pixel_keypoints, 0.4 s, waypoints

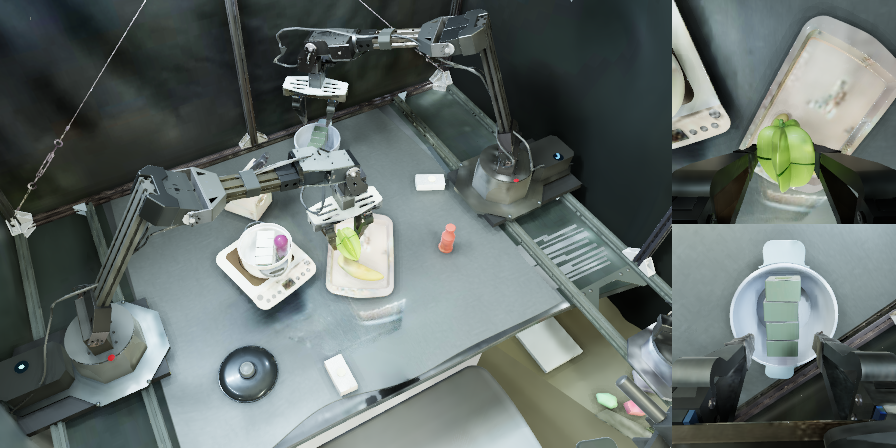R -49 -254 1351, 0 62 79, -98 -16 13, 48. L 19 33 1149, -1 62 79, 90 -34 28, 42. Camera 1005, 0 -63 -78

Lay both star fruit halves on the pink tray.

R479288499492350500468345499 L520442534524493527516498538
